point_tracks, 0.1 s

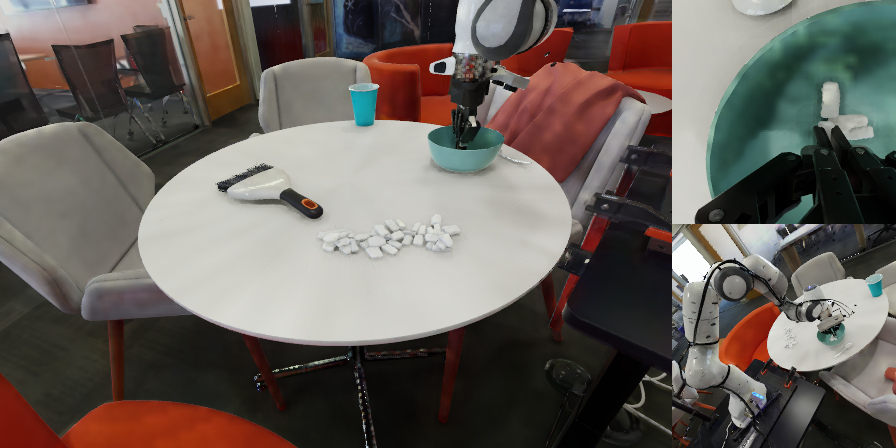R 303 -180 850, 7 83 55, 1 55 -83, 7. Camera 371, -7 -83 -55
0: (467.7, 99.0, 0.784)
1: (459.1, 147.7, 0.861)
2: (462.5, 151.9, 0.839)

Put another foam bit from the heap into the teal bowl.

0: (467.6, 97.4, 0.781)
1: (459.2, 147.0, 0.856)
2: (461.9, 150.1, 0.839)
